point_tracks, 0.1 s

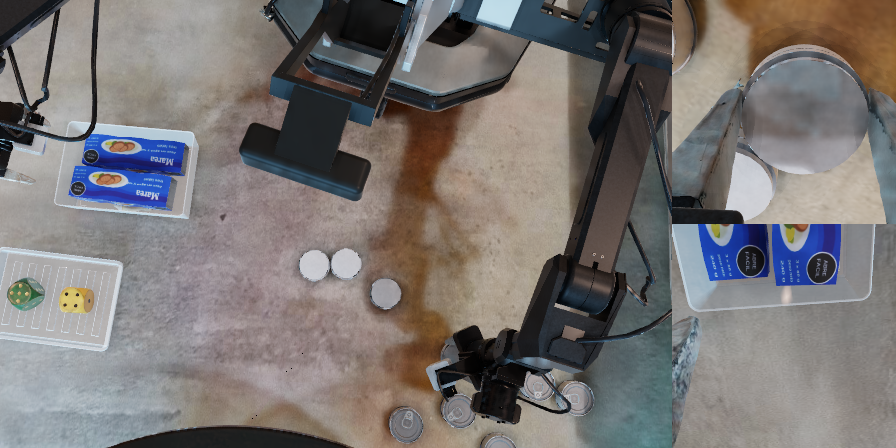R -525 -127 975, 30 20 93, -16 97 -16, 92. L 234 257 1070, -24 26 94, -37 -91 16, 62. Camera 1144, 0 -17 -99
0: (-27.0, 126.0, 0.863)
1: (42.9, 120.8, 0.984)
2: (27.1, 182.3, 0.965)
10: (489.2, 355.8, 0.958)
11: (449.5, 337.8, 1.076)
12: (467.1, 378.7, 1.063)

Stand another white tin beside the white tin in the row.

0: (-27.0, 126.0, 0.863)
1: (42.9, 120.7, 0.984)
2: (27.3, 182.3, 0.966)
10: (488.5, 355.6, 0.977)
11: (453.8, 347.7, 1.092)
12: (462.6, 368.0, 1.086)
